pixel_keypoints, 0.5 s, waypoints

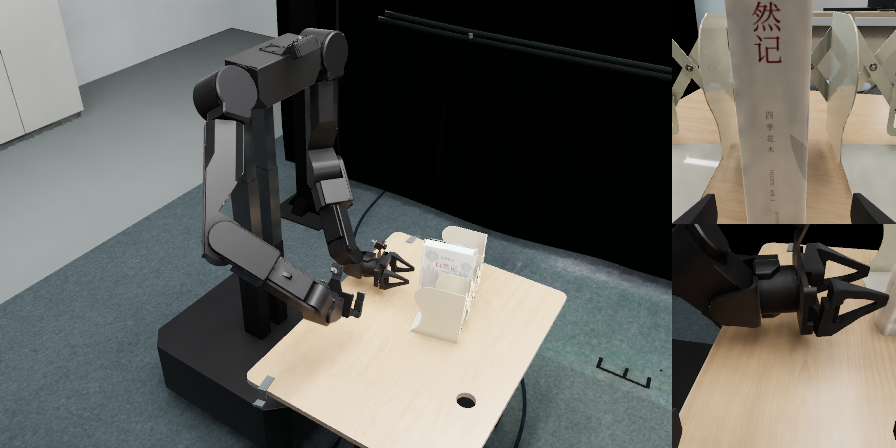R 27 182 1712, 41 -20 89, 90 24 -36, 97. L 212 150 1870, 94 19 -30, -35 53 -77, 61. Base. Camera 1259, 0 -83 -56

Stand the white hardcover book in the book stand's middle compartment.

R492621500490590501531610499 L522553501556579499564553502 B500500500
